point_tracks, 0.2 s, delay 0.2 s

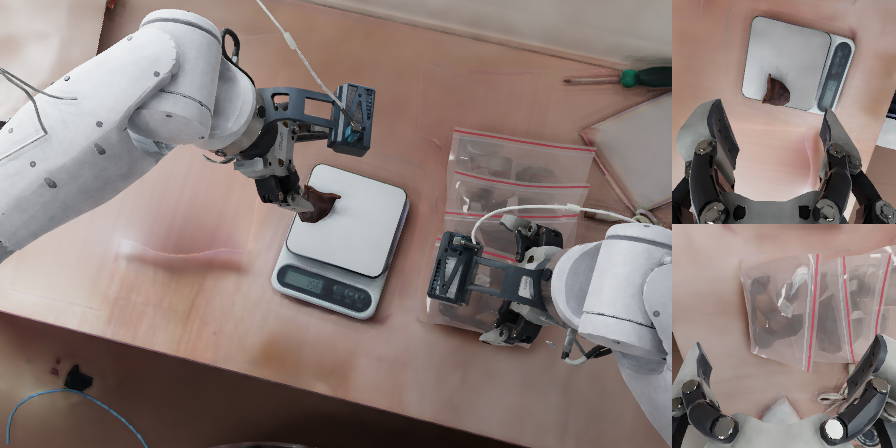R 181 65 949, -30 3 95, 28 -95 12, 126. L -29 -55 949, 47 30 83, -8 95 -30, 77. Camera 1043, 0 -31 -95
0: (558.9, 286.6, 0.835)
1: (482.2, 346.1, 0.940)
2: (516.3, 219.7, 0.958)
10: (249.7, 132.5, 0.849)
11: (305.8, 216.0, 0.934)
12: (313.2, 134.8, 0.963)

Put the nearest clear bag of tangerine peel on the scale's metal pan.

0: (527.1, 285.8, 0.883)
1: (479.2, 348.4, 0.994)
2: (513.9, 229.2, 1.010)
10: (249.5, 131.9, 0.849)
11: (305.5, 214.7, 0.935)
12: (312.7, 134.7, 0.963)
